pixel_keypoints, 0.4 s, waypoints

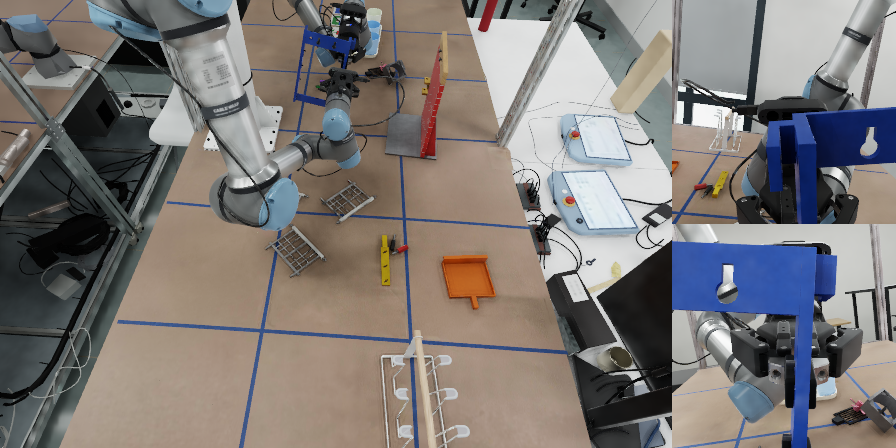R 16 -486 1234, 6 -71 70, 98 16 8, 9. L 27 -521 1202, -13 90 -41, -98 -17 -6, 10. Camera 972, 1 -58 -82

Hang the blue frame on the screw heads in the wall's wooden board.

R503309499498283498510286499 L513226500506262501512264500
